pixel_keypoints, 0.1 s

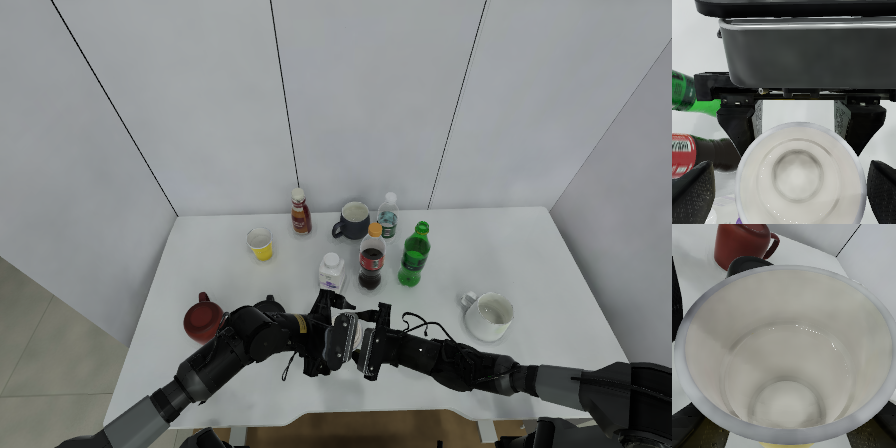R 25 219 710, -80 -9 60, 22 -96 16, 58. L 14 201 649, 61 23 76, -20 97 -13, 85. Camera 844, -2 -63 -78

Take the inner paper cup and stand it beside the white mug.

R565685500508685501516633499 L463662503500707501512619505
